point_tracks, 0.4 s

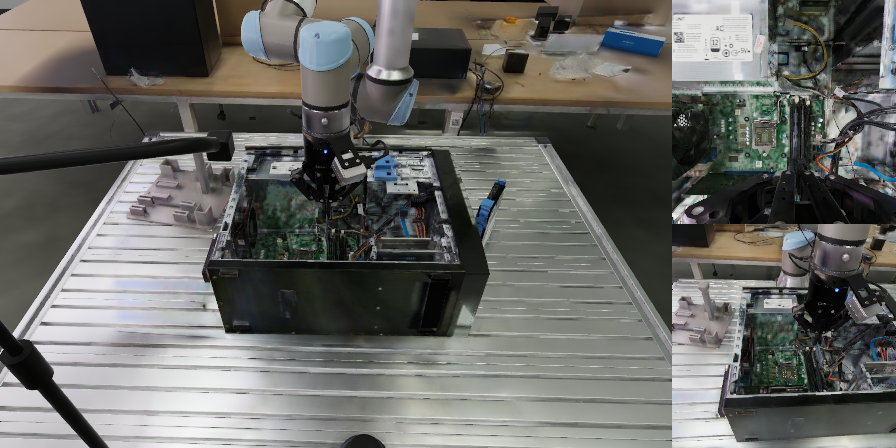R -18 -25 821, -1 78 63, 100 2 -1, 4. Camera 688, 0 -75 -67
0: (326.3, 154.0, 0.746)
1: (320.3, 210.6, 0.821)
2: (332.9, 210.8, 0.821)

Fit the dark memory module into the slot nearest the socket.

0: (327.6, 186.1, 0.796)
1: (322.9, 238.0, 0.868)
2: (333.1, 238.1, 0.868)
